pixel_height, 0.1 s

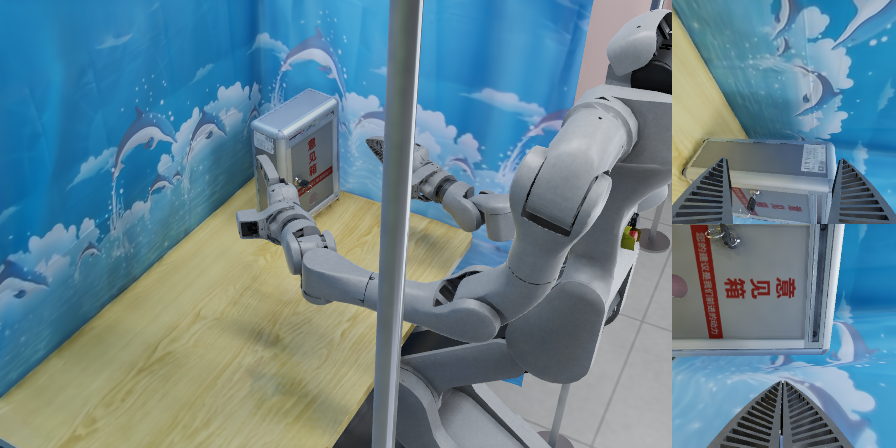R 84 1000 1660, -62 -3 79, 2 -100 -2, 0. L -151 986 1459, -31 20 93, -5 -98 20, 113. Camera 1206, 0 60 80, 100 0 0

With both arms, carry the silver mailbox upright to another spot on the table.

R372142206 L259178217511500488499
